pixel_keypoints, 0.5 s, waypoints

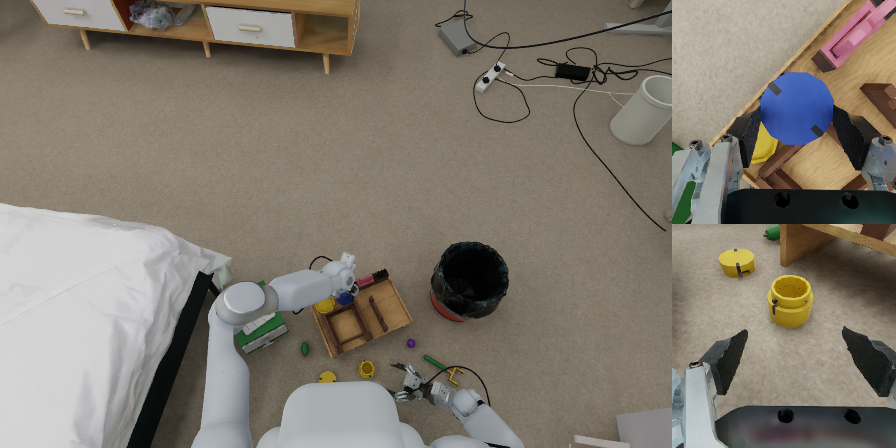R 184 546 1423, -78 -7 63, 43 -79 44, 85. L 33 240 1466, 10 28 96, 93 32 -19, 62. Camera 1562, -1 -50 -87

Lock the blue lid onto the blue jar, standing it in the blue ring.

R581744500545751498556705502 L506592503514601506504595500
